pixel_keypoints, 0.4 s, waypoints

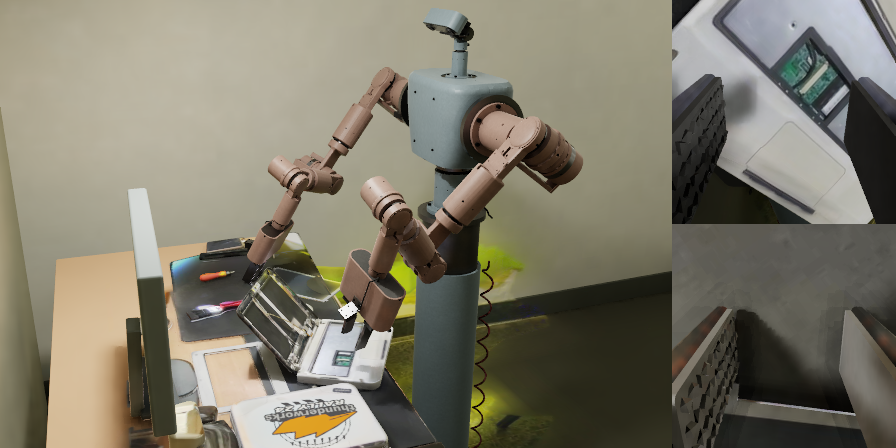R -239 146 2088, -44 77 45, 35 -32 88, 37. L 39 238 1567, -23 77 59, -55 -60 58, 43. Camera 873, 0 -94 -34

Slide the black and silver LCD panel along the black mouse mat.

R434530497413584495422573496 L533607500510652500524680503
